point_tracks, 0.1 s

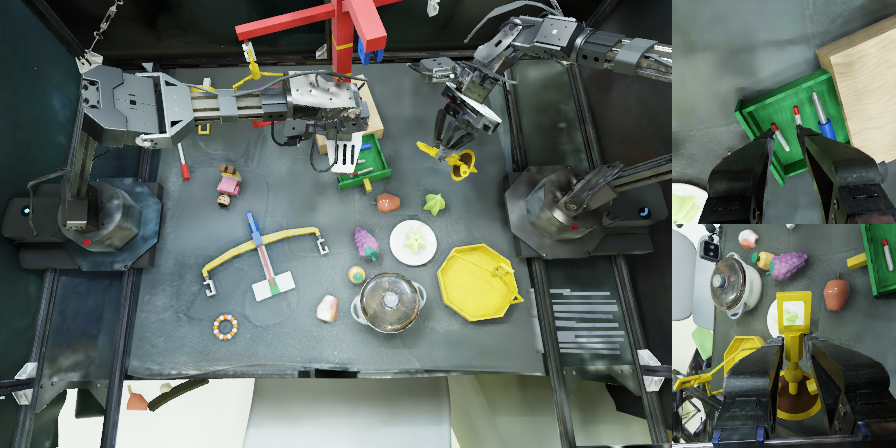R 187 -130 716, -47 75 47, -15 -59 79, 15. L 21 -140 832, -3 24 97, 6 -97 25, 16. Camera 828, 0 -29 -96
0: (480.8, 93.1, 0.659)
1: (442.1, 157.0, 0.702)
2: (435.4, 148.4, 0.730)
10: (349.8, 131.4, 0.716)
11: (346.3, 150.3, 0.837)
12: (345.5, 166.1, 0.828)

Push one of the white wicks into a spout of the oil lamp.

0: (479.2, 84.2, 0.643)
1: (437.1, 148.3, 0.674)
2: (431.3, 143.9, 0.690)
10: (352.6, 123.8, 0.733)
11: (349.4, 146.0, 0.853)
12: (351.3, 160.7, 0.843)
